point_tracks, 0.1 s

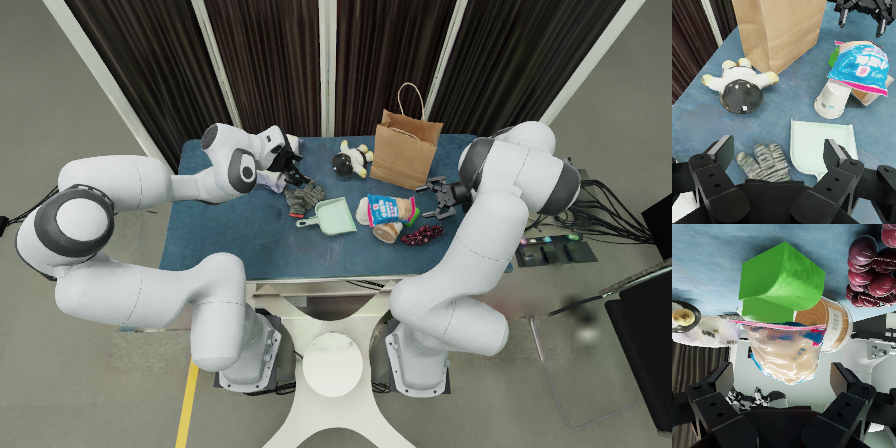R 281 -70 1221, -95 24 21, 15 92 -36, 85. L -100 -170 1143, 63 13 77, 35 83 -43, 80. Camera 1159, 1 -46 -89
0: (457.7, 193.6, 1.195)
1: (417.2, 188.8, 1.240)
2: (424.5, 217.2, 1.202)
10: (274.3, 159.1, 1.052)
11: (308.8, 181.8, 1.122)
12: (298.7, 157.0, 1.165)

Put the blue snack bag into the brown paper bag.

0: (457.4, 194.4, 1.200)
1: (417.1, 189.4, 1.244)
2: (424.3, 217.8, 1.207)
10: (274.2, 158.9, 1.052)
11: (308.8, 181.5, 1.122)
12: (298.7, 156.8, 1.165)
